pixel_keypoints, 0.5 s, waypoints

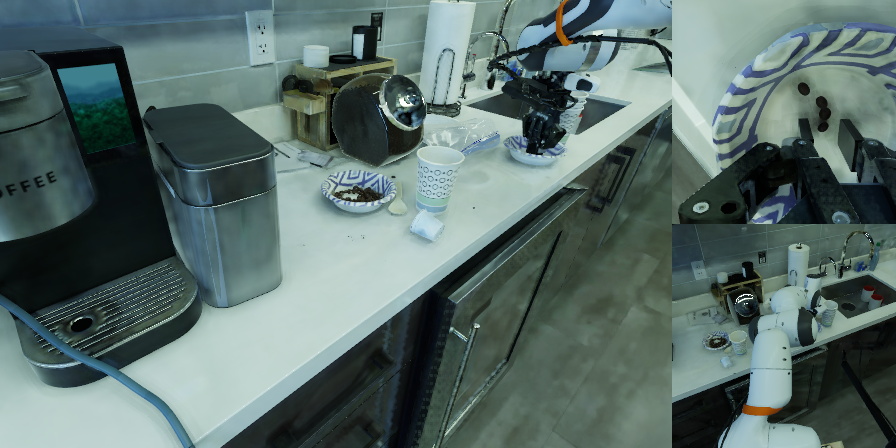R 508 -179 1007, -2 84 54, -21 -54 82, 27. Camera 404, 2 -84 -55

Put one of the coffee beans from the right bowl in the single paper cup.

R711327501698398512694393491
